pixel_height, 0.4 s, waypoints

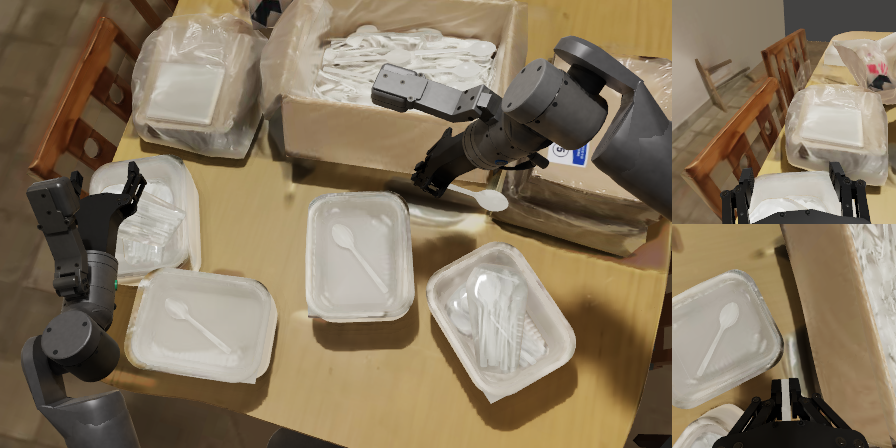R 47 737 317, -44 89 14, 39 5 92, 7. L -381 734 330, -14 26 96, 99 0 14, 72. Camera 916, -8 94 32, 100 9 0

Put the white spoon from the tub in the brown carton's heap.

R381071198509516495493
